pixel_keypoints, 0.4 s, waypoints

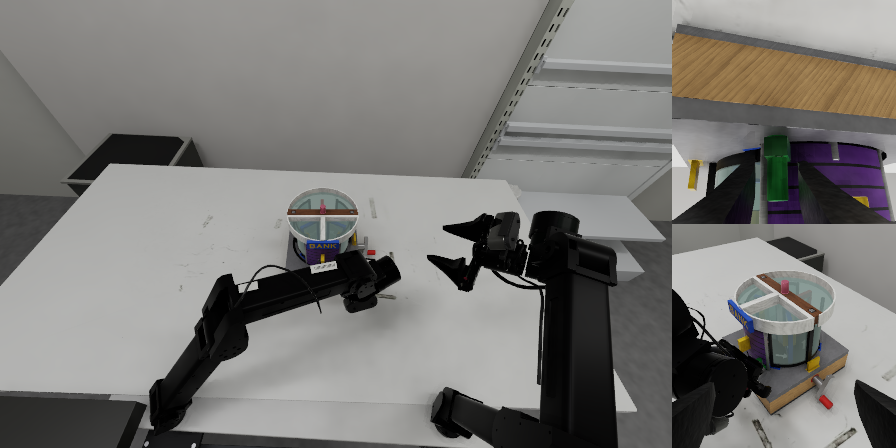R 214 39 557, -77 -18 61, 57 -62 54, 87. L 9 116 752, -22 -8 97, -96 20 -20, 26. Camera 739, 3 -64 -77

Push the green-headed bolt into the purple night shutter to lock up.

R671551500593557497613503503 L510590369479583384517562400
